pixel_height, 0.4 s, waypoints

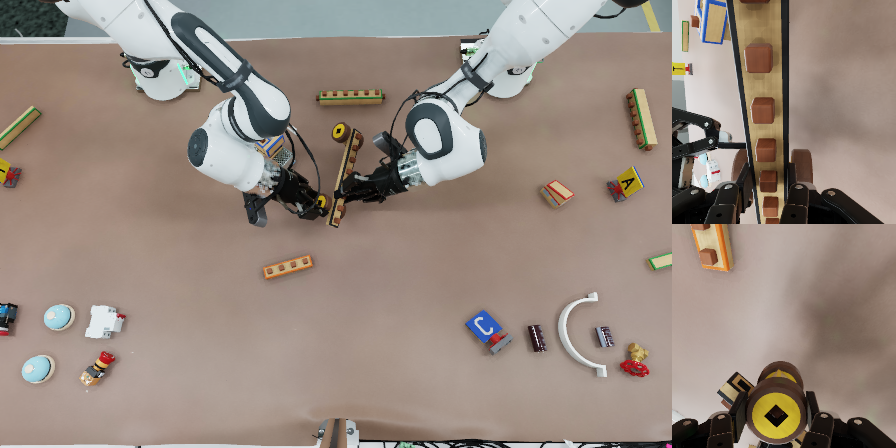R -56 918 395, 61 79 0, -32 25 92, 52. L 0 914 415, -80 60 -4, 60 80 0, 31. Camera 1038, -2 94 35, 100 2 0

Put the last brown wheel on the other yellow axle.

R320205120500500500515 L343197122500500500469
